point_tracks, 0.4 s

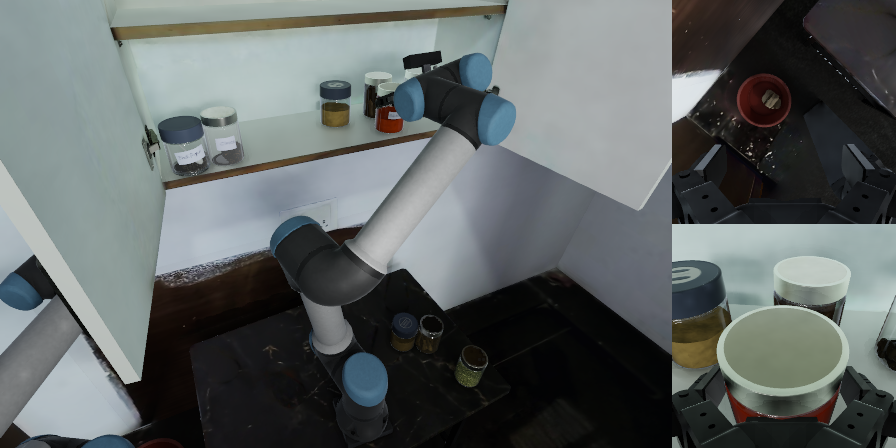R 151 -329 949, -43 -12 90, 88 -30 38, 85. L -607 251 952, 0 80 60, 92 23 -30, 85. Camera 1099, 0 -79 -61
0: (420.8, 91.8, 0.842)
1: (375.9, 104.7, 0.929)
2: (407.8, 98.3, 0.969)
10: (92.2, 286.2, 0.880)
11: (125.2, 323.2, 0.936)
12: (96.7, 311.1, 0.968)

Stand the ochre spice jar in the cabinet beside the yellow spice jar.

0: (423.3, 89.0, 0.830)
1: (377.6, 102.5, 0.918)
2: (409.9, 96.0, 0.958)
10: (92.2, 286.2, 0.880)
11: (125.2, 323.2, 0.936)
12: (96.7, 311.2, 0.968)
